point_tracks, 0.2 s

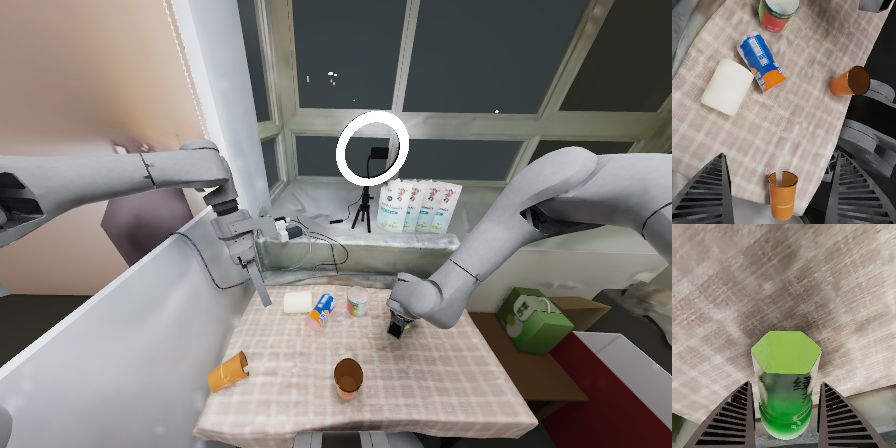R 255 312 711, 30 45 84, -83 -31 46, 73. L -207 191 552, 25 92 30, 47 16 -87, 119. Base. Camera 668, 2 -86 -50
0: (405.6, 305.9, 0.610)
1: (418.4, 315.6, 0.690)
2: (393.1, 302.6, 0.732)
10: (247.4, 254.1, 0.516)
11: (267.5, 303.4, 0.492)
12: (260.2, 280.9, 0.612)
base: (0.000, 0.000, 0.000)

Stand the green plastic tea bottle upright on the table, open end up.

0: (405.5, 306.4, 0.611)
1: (418.5, 316.2, 0.691)
2: (392.9, 303.0, 0.734)
10: (247.4, 254.1, 0.516)
11: (267.5, 303.4, 0.492)
12: (260.2, 281.0, 0.612)
